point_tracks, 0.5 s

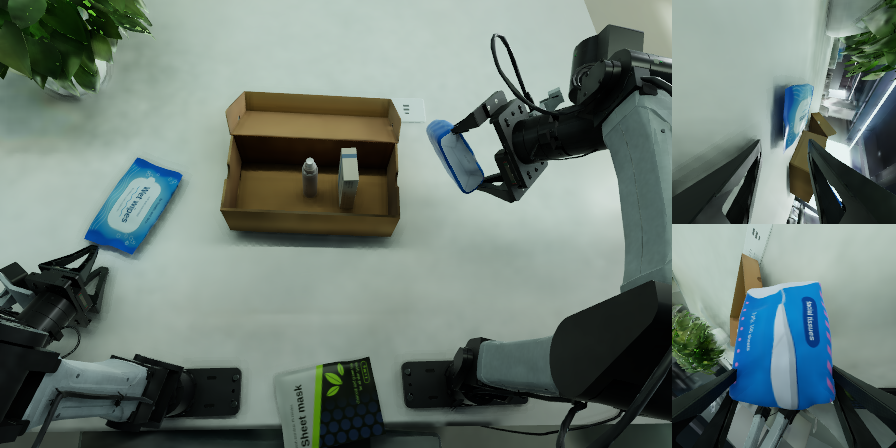R 191 -98 584, -56 6 82, 50 82 28, 87. L -402 65 670, 19 -64 75, 8 -75 -66, 50. Camera 699, 5 -38 -92
0: (550.1, 136.3, 0.485)
1: (452.0, 123.1, 0.569)
2: (481.9, 187.5, 0.599)
10: (41.3, 322.2, 0.580)
11: (87.8, 248.4, 0.647)
12: (100.9, 277.0, 0.692)

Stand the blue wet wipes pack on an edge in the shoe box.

0: (536.3, 107.2, 0.471)
1: (439.3, 101.0, 0.558)
2: (454.0, 173.2, 0.558)
10: (41.5, 322.2, 0.582)
11: (86.1, 246.2, 0.641)
12: (99.2, 272.9, 0.691)
